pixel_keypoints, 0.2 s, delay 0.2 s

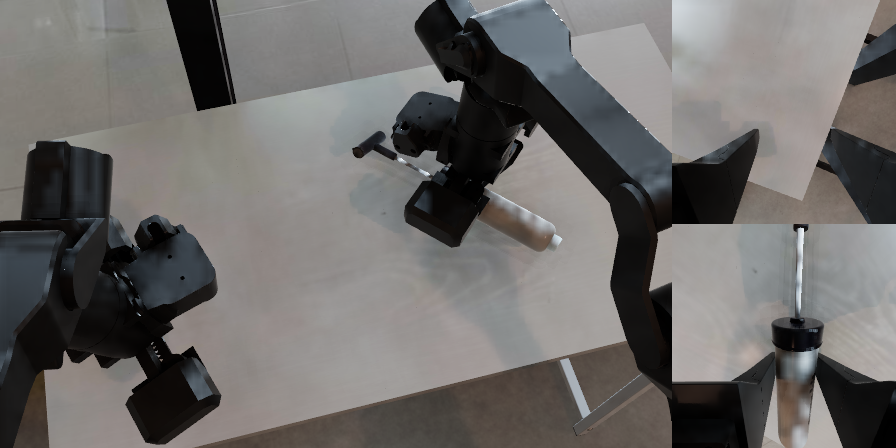R 141 -28 806, 1 48 88, 55 -74 40, 30. L -148 99 659, 21 27 94, 55 77 -34, 66. Camera 759, 0 -46 -89

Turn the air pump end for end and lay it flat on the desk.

R678356532659474529656430527 L264635500357731499309606501
